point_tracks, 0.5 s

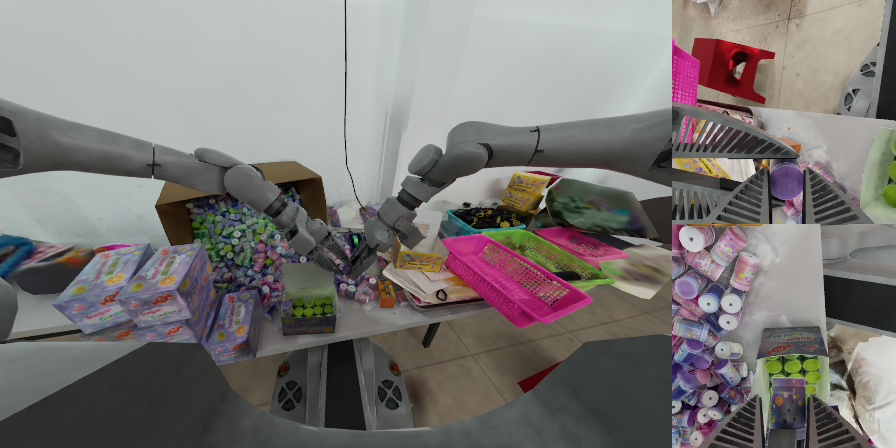R 46 132 550, -50 75 43, 1 50 -86, 36. L 22 124 540, 65 65 39, -73 68 9, 27. Base. Camera 603, 0 -86 -50
0: (376.1, 239.8, 0.498)
1: (351.1, 262.6, 0.574)
2: (352.7, 276.3, 0.525)
10: (314.5, 241.4, 0.493)
11: (337.8, 272.3, 0.542)
12: (349.6, 261.6, 0.538)
base: (0.000, 0.000, 0.000)

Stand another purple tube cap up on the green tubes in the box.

0: (379.0, 232.1, 0.495)
1: (356.5, 255.3, 0.579)
2: (354.1, 267.4, 0.529)
10: (297.4, 245.4, 0.470)
11: (309.5, 281.0, 0.526)
12: (323.8, 274.0, 0.528)
